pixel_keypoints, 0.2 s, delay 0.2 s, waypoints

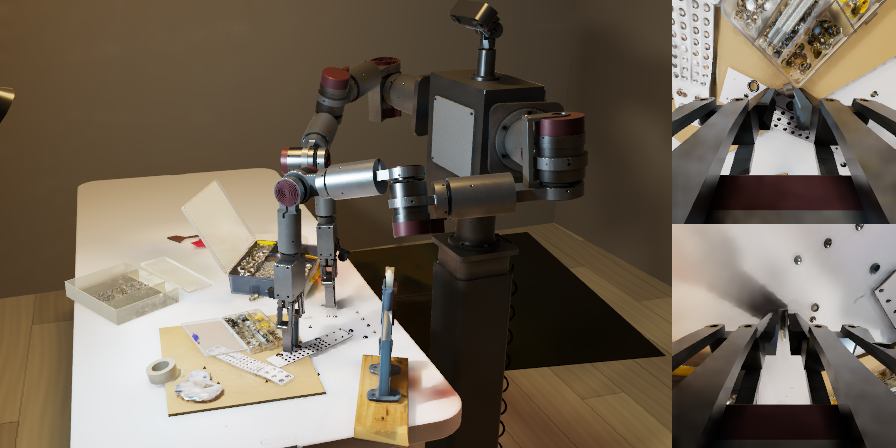R -14 187 1954, 5 96 27, -11 27 -95, 11. L -100 261 1751, -1 94 34, 32 -32 89, 21. Camera 870, 0 -94 -34

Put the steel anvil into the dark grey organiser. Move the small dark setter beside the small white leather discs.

R492501493495569490494573495 L455602500457673495454679505
